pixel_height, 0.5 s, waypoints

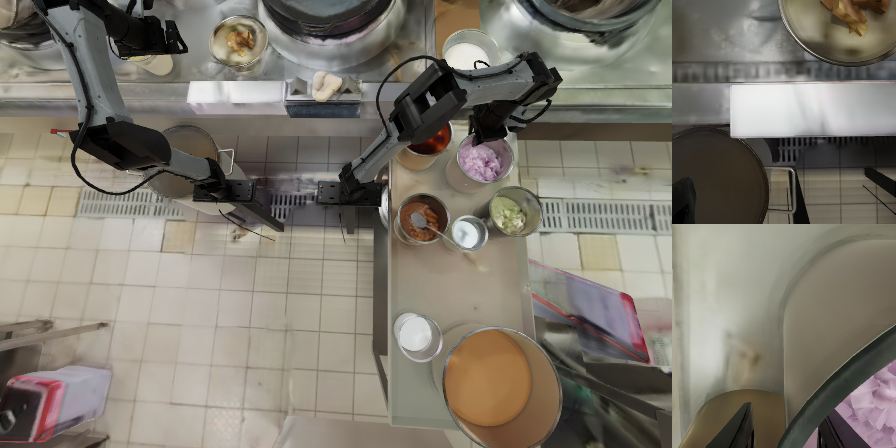R 363 755 398, -3 100 -3, 16 -2 -99, 33. L -461 553 556, 2 89 45, 100 -2 -2, 98. Camera 870, -6 98 19, 100 6 0

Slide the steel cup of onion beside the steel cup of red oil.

R476137122501500497488 L164048317500500500500
